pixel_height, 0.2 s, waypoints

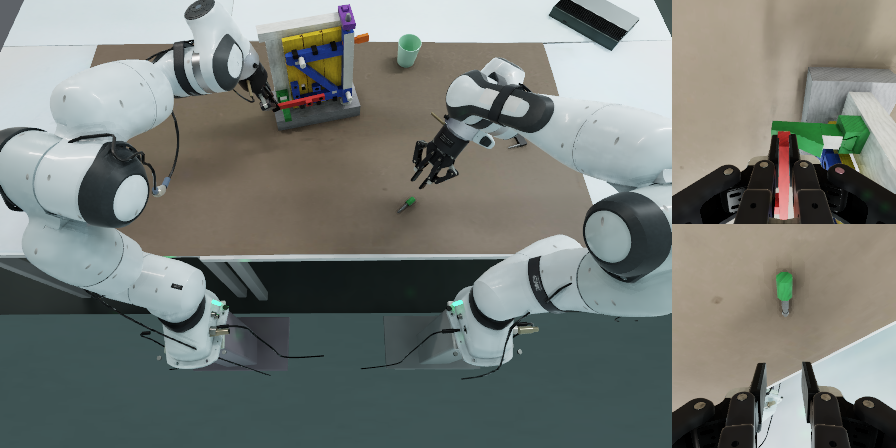R 222 916 524, -44 82 -36, 63 -1 -78, 28. L -173 873 741, 30 95 8, -26 0 96, 10. Camera 1034, 0 92 40, 100 0 0

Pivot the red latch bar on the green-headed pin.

R419181118500500500501 L274100163499499502490
